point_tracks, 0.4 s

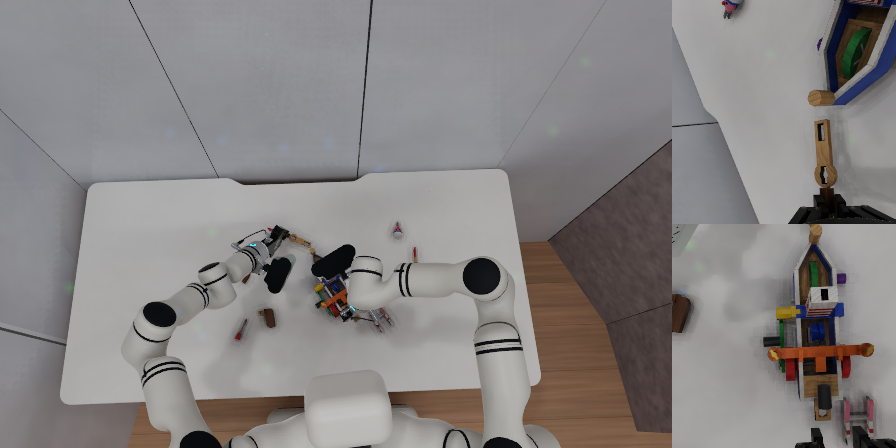R 49 206 1221, 1 34 94, 84 -52 18, 29. L -139 27 1371, 34 -30 89, -40 81 43, 11. Camera 1350, 0 -34 -94
0: (358.5, 301.4, 1.108)
1: (348.1, 317.2, 1.216)
2: (365.5, 305.7, 1.225)
10: (262.2, 250.2, 1.264)
11: (281.3, 239.1, 1.377)
12: (285.5, 229.6, 1.364)

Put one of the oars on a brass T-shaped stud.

0: (358.4, 301.4, 1.108)
1: (347.9, 317.3, 1.216)
2: (365.7, 305.6, 1.225)
10: (245.7, 264.3, 1.177)
11: (267.4, 253.4, 1.291)
12: (270.4, 246.7, 1.284)
